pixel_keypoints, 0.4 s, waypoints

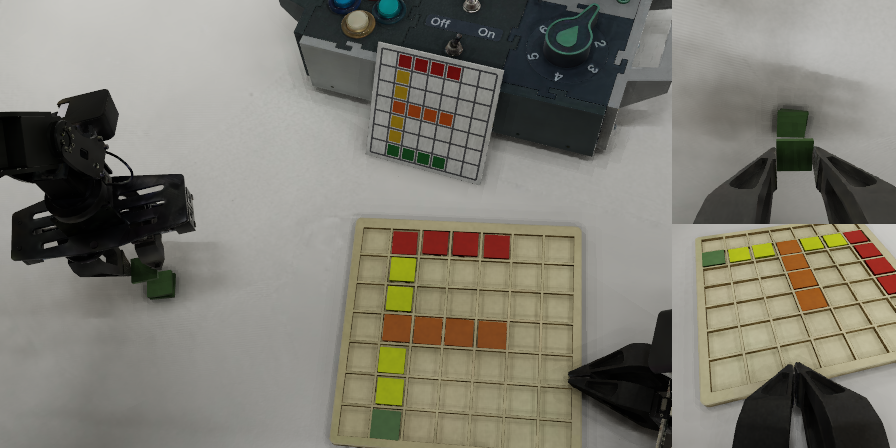R 211 134 699, -70 3 71, 35 -86 37, 0. L -181 37 761, 14 43 89, 98 -19 -7, 22. Camera 729, -14 -43 -89

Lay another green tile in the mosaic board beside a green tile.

R876761502743751503749720503 L250469493321550495286559494
